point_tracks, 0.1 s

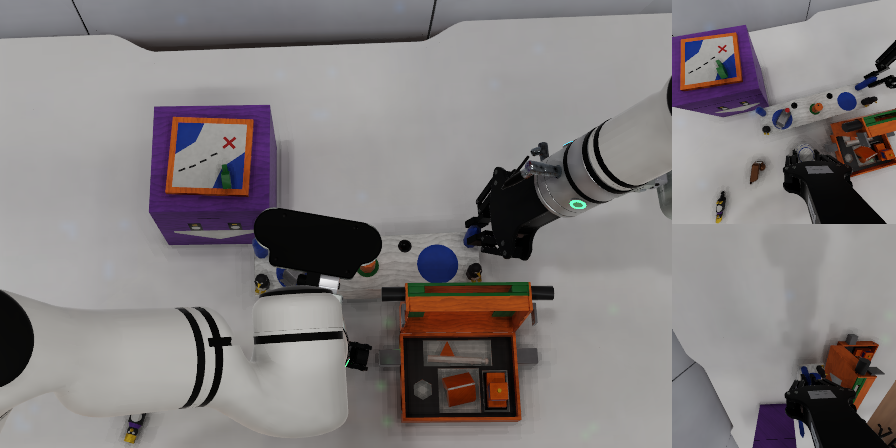R 141 7 896, -42 31 86, 5 95 -32, 13. L -11 124 894, 3 15 99, 98 19 -6, 37. Camera 931, 0 -31 -95
0: (553.5, 190.5, 0.794)
1: (476.6, 215.7, 0.901)
2: (479.9, 247.2, 0.891)
10: (318.3, 348.0, 0.776)
11: (352.8, 355.1, 0.893)
12: (296.2, 343.5, 0.896)

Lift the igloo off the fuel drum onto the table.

0: (553.3, 190.7, 0.794)
1: (477.0, 222.0, 0.899)
2: (479.0, 241.1, 0.893)
10: (318.6, 349.5, 0.783)
11: (334.4, 352.6, 0.901)
12: (314.8, 348.5, 0.902)
